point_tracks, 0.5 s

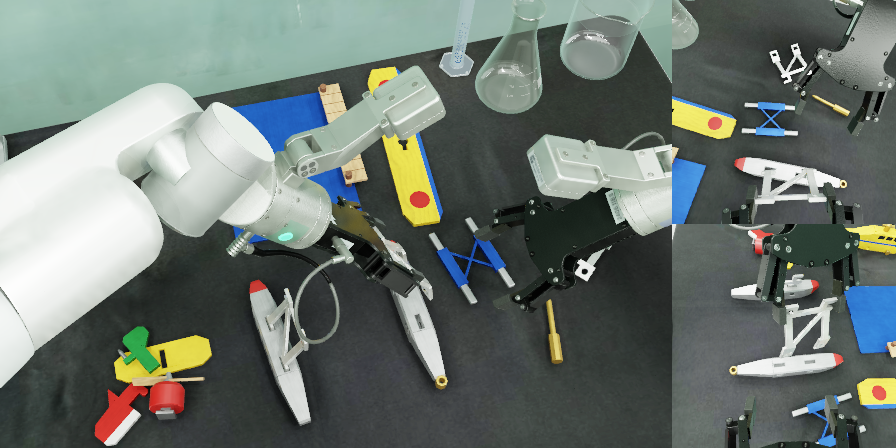R 158 40 803, -73 41 55, -17 -89 43, 66. L 50 27 787, 57 25 78, 48 67 -57, 63. Camera 821, 0 -53 -85
0: (613.6, 213.7, 0.737)
1: (511.9, 307.0, 0.784)
2: (489.0, 226.0, 0.821)
10: (315.0, 219.3, 0.693)
11: (413.1, 283.4, 0.763)
12: (367.1, 222.9, 0.810)

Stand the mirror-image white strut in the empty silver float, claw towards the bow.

0: (611.1, 198.0, 0.748)
1: (519.1, 301.5, 0.787)
2: (488.8, 224.7, 0.830)
10: (331.1, 231.5, 0.715)
11: (403.2, 286.2, 0.800)
12: (386.3, 251.7, 0.822)
